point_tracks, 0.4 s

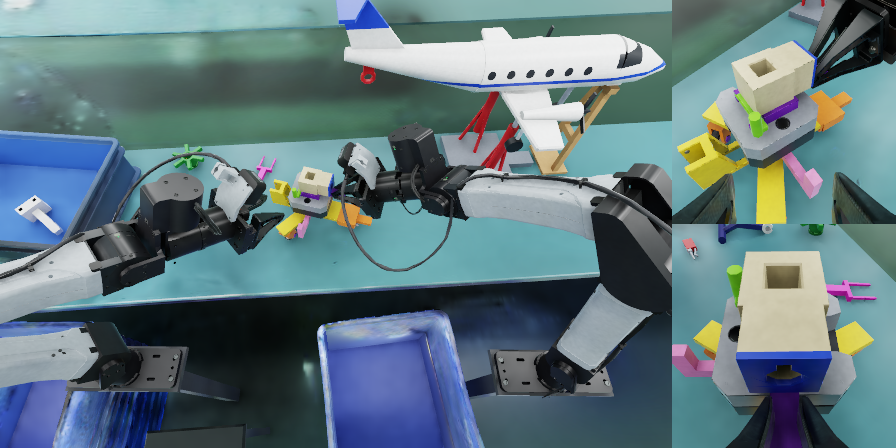R 7 -64 702, -83 4 55, 26 -85 46, 14. L -122 -28 628, 67 -29 69, 66 65 -37, 49. Camera 714, -1 -49 -87
0: (394.7, 186.0, 0.636)
1: (337.4, 198.9, 0.694)
2: (341.8, 185.5, 0.710)
10: (207.1, 228.0, 0.546)
11: (280.0, 220.7, 0.615)
12: (257.4, 196.3, 0.641)

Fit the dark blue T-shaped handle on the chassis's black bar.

0: (394.2, 187.3, 0.634)
1: (337.5, 198.9, 0.694)
2: (339.8, 190.8, 0.704)
10: (179.1, 238.6, 0.577)
11: (254.6, 230.2, 0.655)
12: (212.2, 200.5, 0.689)
